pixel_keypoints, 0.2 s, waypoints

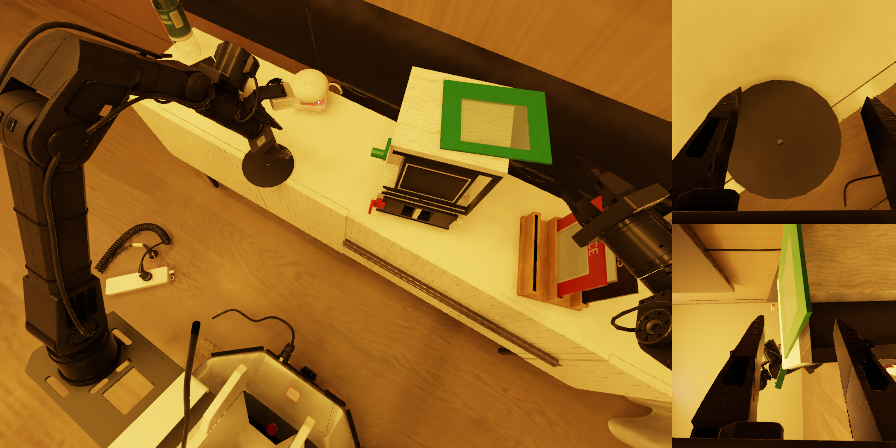R 334 -64 438, -37 -80 48, 8 49 87, 40. L -119 -181 677, 50 14 85, 36 86 -36, 72. Camera 919, 0 -38 -92

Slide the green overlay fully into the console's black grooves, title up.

R800535516744409508718450515 L403340500
